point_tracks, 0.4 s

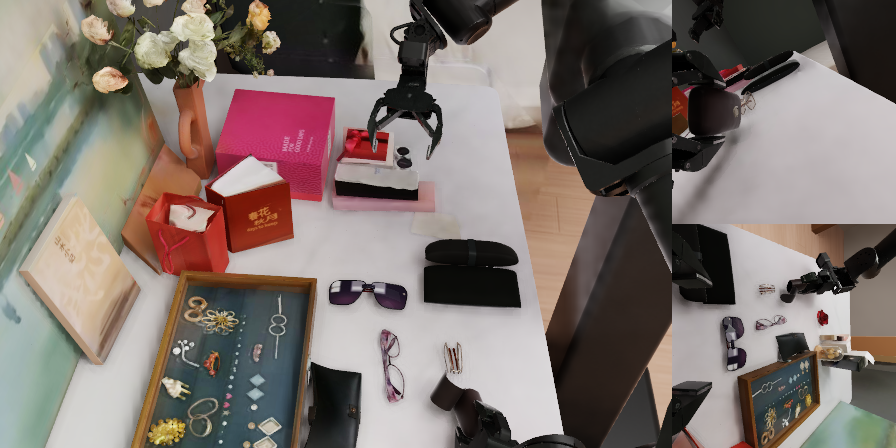R 114 -120 1249, -17 98 -11, -98 -15 15, 90. L 209 299 1073, -4 -35 93, -45 84 30, 49. Camera 1035, 0 -69 -72
0: (411.2, 91.4, 1.263)
1: (431.3, 160.7, 1.241)
2: (370.0, 152.1, 1.257)
10: (493.5, 474.9, 0.961)
11: (462.3, 437.8, 1.083)
12: (485.1, 403.4, 1.063)

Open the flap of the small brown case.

0: (411.3, 91.4, 1.262)
1: (431.5, 160.7, 1.241)
2: (369.9, 152.1, 1.257)
10: (491.1, 478.3, 0.964)
11: (456.4, 445.4, 1.089)
12: (486.2, 400.7, 1.062)
